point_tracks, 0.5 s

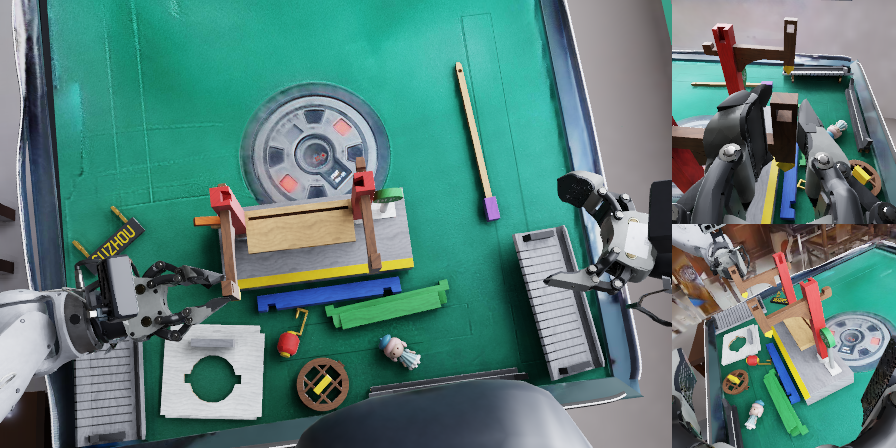R 239 3 828, -97 -23 8, 24 -88 42, 120. L -140 80 883, 97 -23 3, 23 96 -18, 16. Camera 1147, 0 -17 -98
0: (656.0, 251.5, 0.818)
1: (540.9, 283.7, 0.798)
2: (555.8, 174.3, 0.857)
10: (121.4, 314.1, 0.879)
11: (222.6, 305.5, 0.880)
12: (216.5, 276.1, 0.887)

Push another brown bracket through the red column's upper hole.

0: (655.9, 251.7, 0.818)
1: (540.8, 283.8, 0.799)
2: (555.8, 174.4, 0.857)
10: (120.7, 304.5, 0.881)
11: (220.3, 289.4, 0.884)
12: (216.9, 273.3, 0.887)
